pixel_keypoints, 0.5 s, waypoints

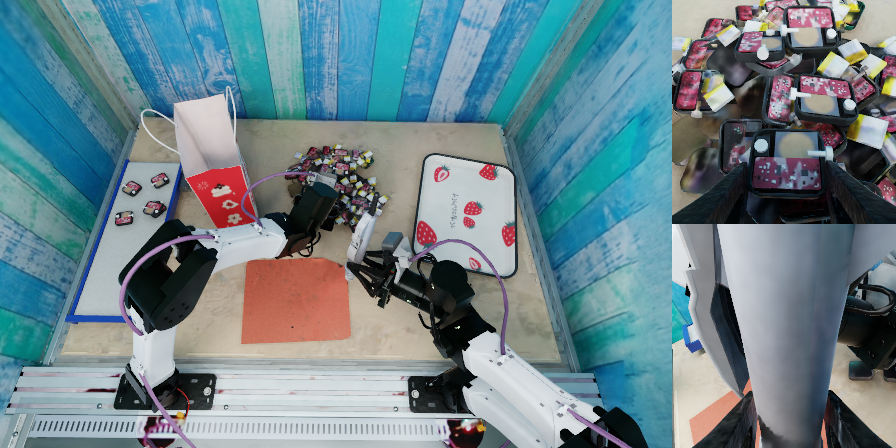R 41 73 705, -85 -40 34, 52 -59 62, 32. L -36 -58 911, 17 -39 90, 96 28 -6, 41. Camera 839, 2 -47 -88

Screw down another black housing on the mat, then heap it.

R579598491519563501524552472 L476490507498460499478453501
